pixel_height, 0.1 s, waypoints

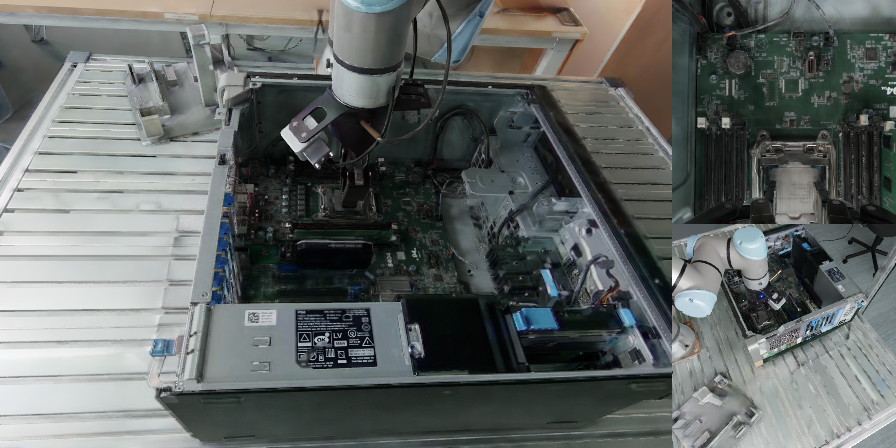R 56 448 418, 0 100 0, 4 0 -100, 29. Camera 494, 7 78 62, 100 -8 0

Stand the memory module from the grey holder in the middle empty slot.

R347186060500500501495
